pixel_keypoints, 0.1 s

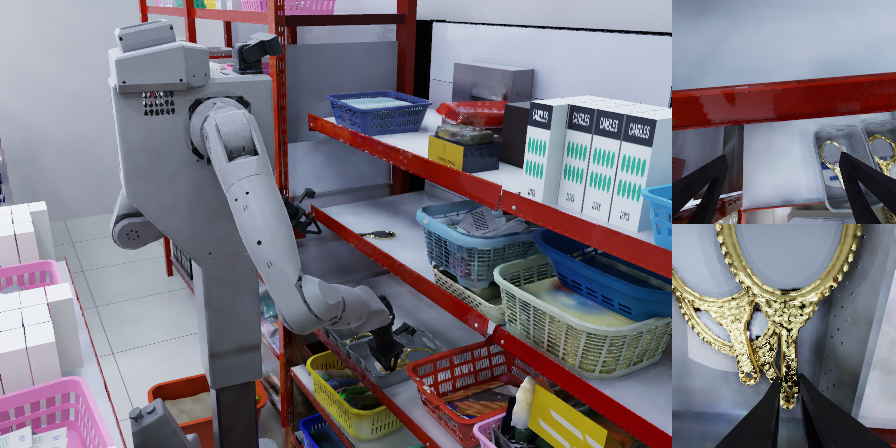R 158 420 1811, 21 87 45, 56 27 -78, 16. L -77 11 2132, 72 48 49, 37 33 -87, 89. Camera 1050, 0 -94 -34

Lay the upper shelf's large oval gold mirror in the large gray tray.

R547670502552716499555721505
